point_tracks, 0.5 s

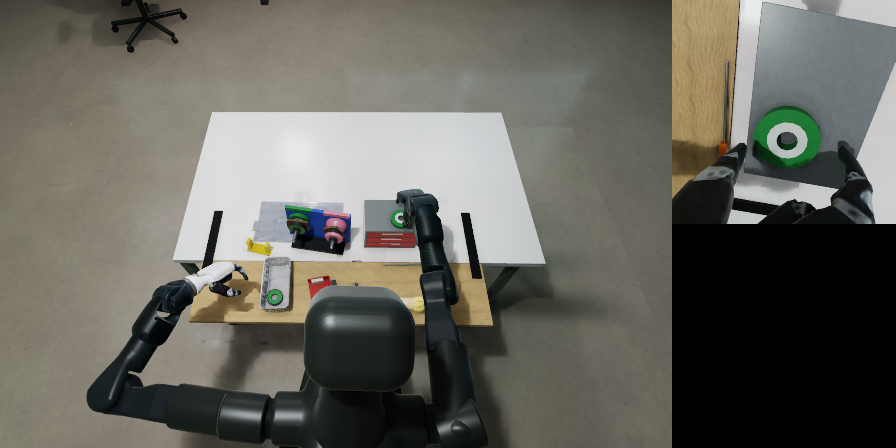R 217 -32 1318, 2 57 82, -16 -81 56, 80, tips 8 75 177, 7 171 186, -5 90 119, -23 94 124, -42 95 121. L -277 182 1169, 48 60 64, 29 -80 53, 38, tips -14 107 165, -14 169 173, 1 110 113, 22 112 112, 38 116 113. Camera 1257, -1 -53 -85
0: (405.5, 191.5, 1.220)
1: (404.8, 226.6, 1.290)
2: (397.3, 202.8, 1.347)
3: (0.008, 0.075, 0.177)
4: (0.007, 0.171, 0.186)
5: (-0.005, 0.090, 0.119)
6: (-0.023, 0.094, 0.124)
7: (-0.042, 0.095, 0.121)
10: (214.5, 264.1, 1.092)
11: (246.1, 277.1, 1.185)
12: (237.9, 294.5, 1.154)
13: (-0.014, 0.107, 0.165)
14: (-0.014, 0.169, 0.173)
15: (0.001, 0.110, 0.113)
16: (0.022, 0.112, 0.112)
17: (0.038, 0.116, 0.113)

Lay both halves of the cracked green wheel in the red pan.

0: (405.9, 193.5, 1.229)
1: (405.1, 228.0, 1.301)
2: (397.6, 204.4, 1.356)
3: (0.008, 0.076, 0.177)
10: (214.5, 264.1, 1.092)
11: (246.4, 276.5, 1.186)
12: (237.7, 295.1, 1.153)
